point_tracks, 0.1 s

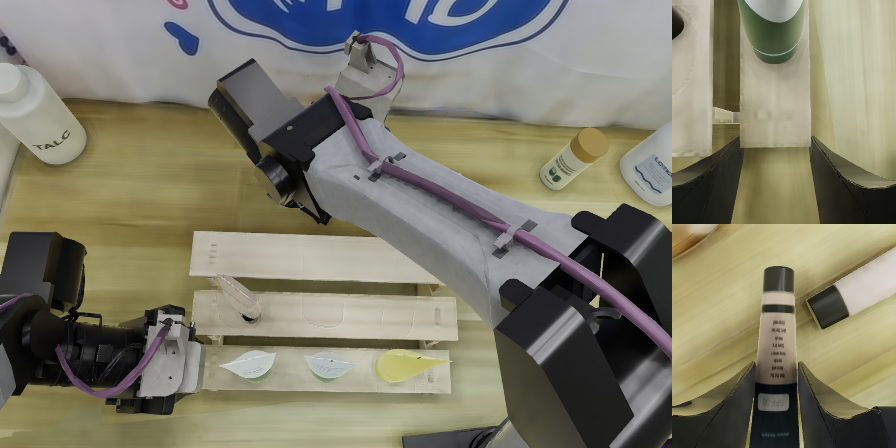R 7 -62 642, 31 -26 91, 86 48 -15, 30. L -161 160 588, 75 24 61, -3 94 -34, 48. Camera 658, 7 -32 -95
0: (306.2, 193.7, 0.532)
1: (323.9, 163.7, 0.646)
2: (359.2, 182.6, 0.638)
10: (80.4, 357.5, 0.514)
11: (189.3, 398.3, 0.576)
12: (196.4, 335.4, 0.599)

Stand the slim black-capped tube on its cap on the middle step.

0: (314.0, 167.4, 0.451)
1: (318.0, 142.1, 0.566)
2: (340.3, 158.4, 0.568)
10: (80.4, 357.6, 0.514)
11: (189.9, 392.4, 0.578)
12: (195.7, 340.8, 0.597)
